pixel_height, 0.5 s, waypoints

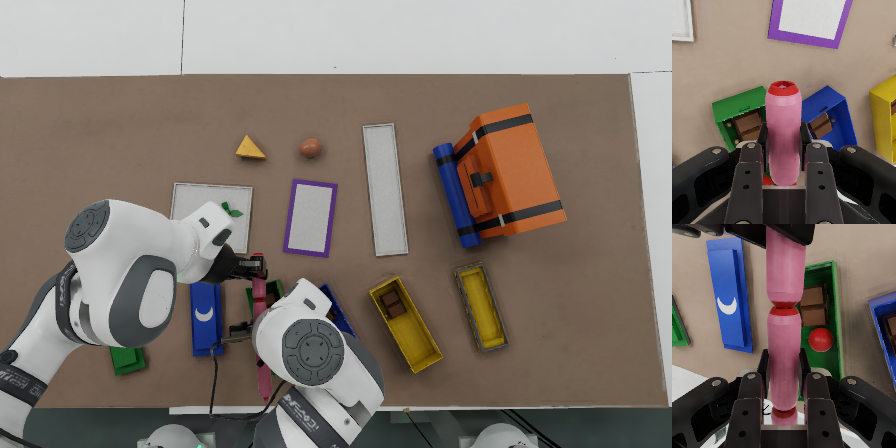R -153 731 -106, -38 93 -3, 92 38 7, 26. L -164 734 -9, 39 90 -18, 92 -38 8, 26. Camera 870, -1 99 12, 100 1 0

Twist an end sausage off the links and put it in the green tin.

R262324138497501535474 L256274138508500465474
